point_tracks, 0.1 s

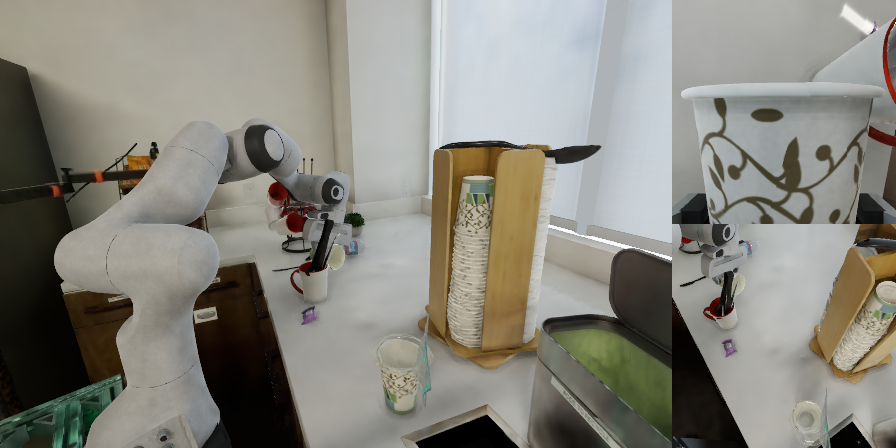R -39 102 1171, -19 98 0, -75 -14 -65, 71. Camera 519, -6 -96 -27
0: (331.2, 219.4, 1.171)
1: (334.6, 253.7, 1.201)
2: (314.8, 251.5, 1.142)

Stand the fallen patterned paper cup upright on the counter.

0: (331.3, 219.5, 1.173)
1: (334.8, 253.7, 1.202)
2: (315.2, 251.6, 1.143)
